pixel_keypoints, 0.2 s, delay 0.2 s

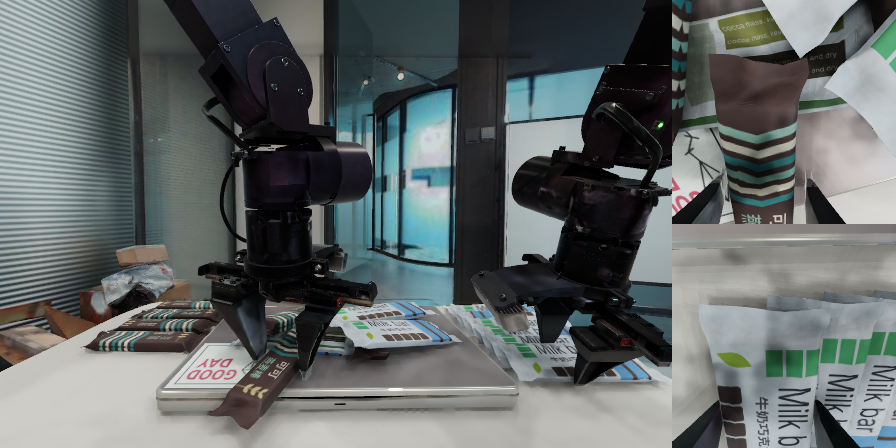R 249 143 333, 1 95 33, 2 -33 94, 49. L -52 128 292, -1 98 19, 93 8 -36, 47. Camera 181, 0 -100 -5

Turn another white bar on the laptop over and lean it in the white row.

R757545500738713557718681450 L442518500474712502419690496
